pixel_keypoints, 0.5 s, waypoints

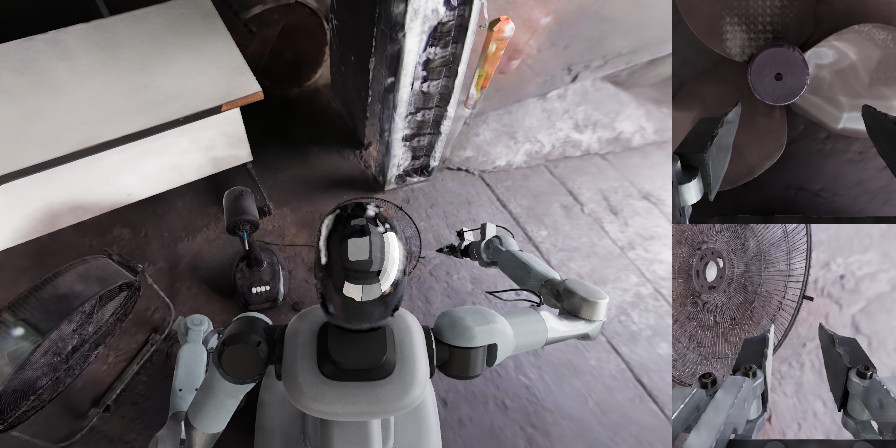R 401 105 1532, -41 8 91, 89 26 37, 28. L -417 442 1408, -5 46 88, 47 -77 43, 75. Camera 1591, 0 -50 -87

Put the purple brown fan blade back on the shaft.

R626540500600540501608543499 L376688555393680551377720548
